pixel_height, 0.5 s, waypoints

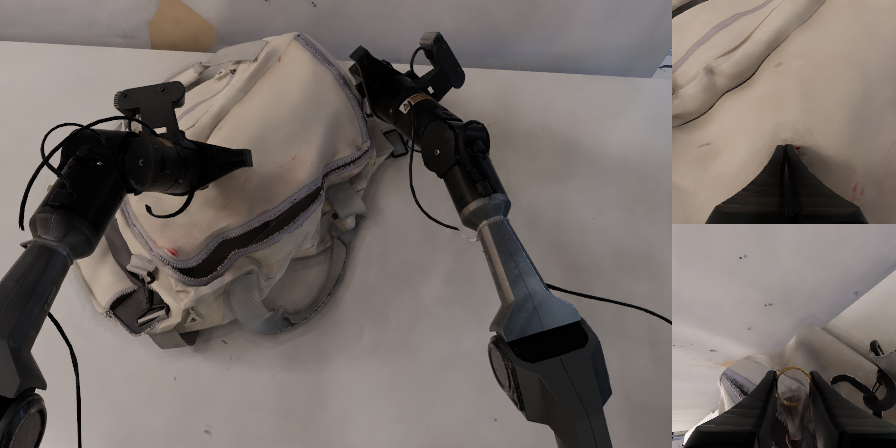R 40 772 570, -45 45 77, 52 83 -18, 23. L -161 735 403, 22 87 44, 97 -25 0, 0. Camera 895, 0 91 41, 100 0 0

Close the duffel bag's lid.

R364076123500500500477 L211194110503500499500
